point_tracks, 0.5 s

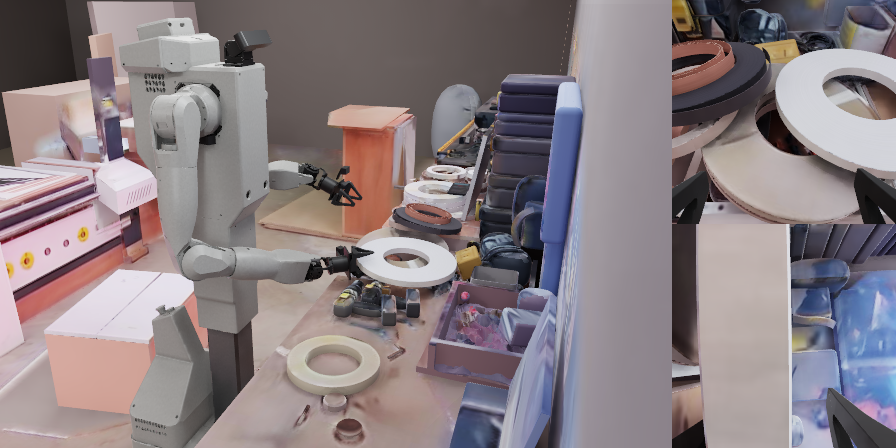R 123 125 2105, 97 -13 22, -3 -92 -40, 52. L 76 -90 2310, 86 49 -16, -35 32 -88, 89. Camera 922, 0 -94 -34
0: (338.0, 264.5, 2.079)
1: (371.2, 268.7, 2.119)
2: (371.0, 250.4, 2.091)
10: (329.1, 185.7, 2.329)
11: (351.2, 204.7, 2.262)
12: (360.2, 196.6, 2.358)

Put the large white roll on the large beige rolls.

0: (337.0, 266.4, 2.080)
1: (369.9, 271.7, 2.121)
2: (370.4, 253.2, 2.093)
